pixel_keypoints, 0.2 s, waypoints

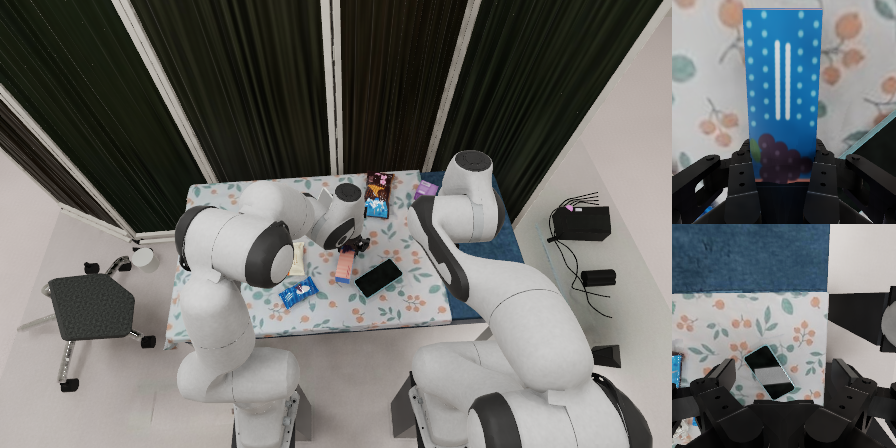R 278 49 1056, 3 53 85, 5 84 -53, 85. L 41 87 1307, 3 52 86, 98 15 -12, 38. Camera 1226, -2 -52 -85

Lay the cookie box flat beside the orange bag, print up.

L510512485513542487507539484
